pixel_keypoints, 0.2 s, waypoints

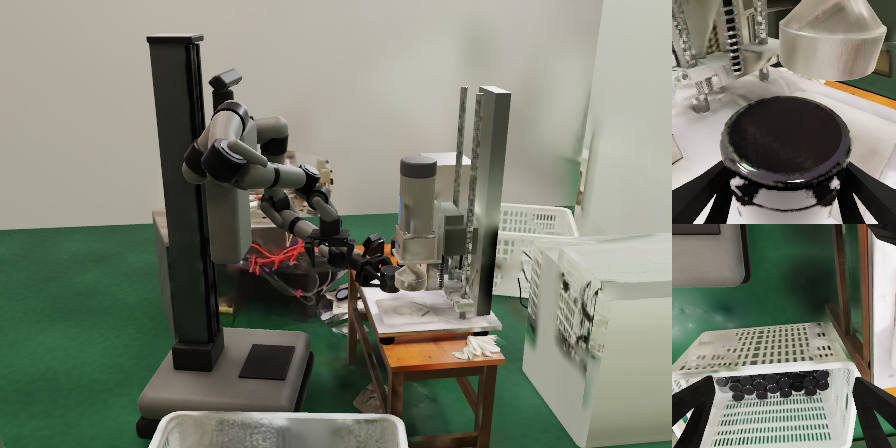R -15 109 1717, 1 95 32, 99 3 -11, 89. L 156 163 1809, 71 39 -59, -70 24 -68, 62. Camera 862, 0 -94 -34

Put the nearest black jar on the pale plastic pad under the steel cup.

L531571481554605482570592480
